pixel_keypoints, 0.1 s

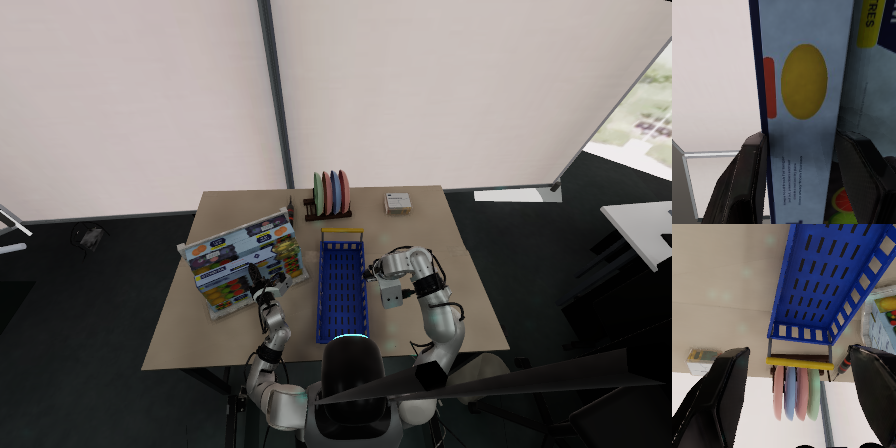R 112 137 809, -8 29 95, -98 14 -13, 55. L -252 138 909, -48 -67 56, -1 64 77, 36. Camera 1020, 2 -62 -79

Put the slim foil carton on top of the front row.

R552565500555572501527579499 L432616498419572493417561502
